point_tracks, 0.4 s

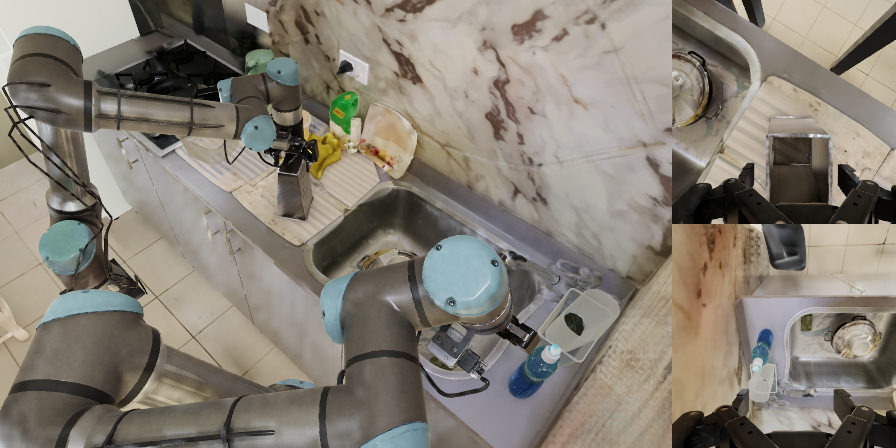R 236 145 709, 37 31 87, -71 -52 49, 87. L -122 -160 1311, 0 65 76, -97 -17 15, 88. Camera 1297, 0 -64 -77
0: (482.7, 305.8, 0.604)
1: (521.5, 340.5, 0.683)
2: (460.8, 297.5, 0.735)
10: (289.8, 134.0, 1.219)
11: (274.9, 164.7, 1.319)
12: (311.3, 170.6, 1.303)

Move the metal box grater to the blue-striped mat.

10: (289.5, 135.6, 1.224)
11: (281.3, 167.1, 1.321)
12: (304.1, 170.8, 1.311)
